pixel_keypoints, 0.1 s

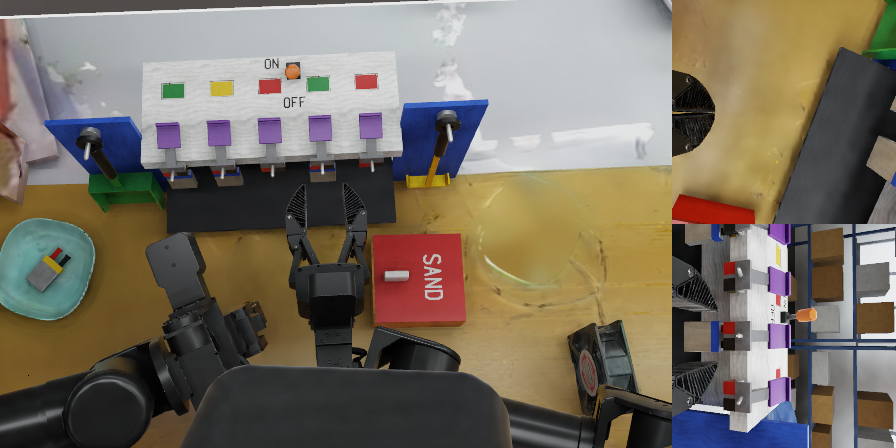R -15 -36 957, -6 -88 47, 100 -5 2, 45. L -115 119 980, 8 -7 99, 92 -39 -10, 0. Camera 1104, 0 -27 -96

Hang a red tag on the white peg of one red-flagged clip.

R493587500461459500516455500 L383760556406751550390765545
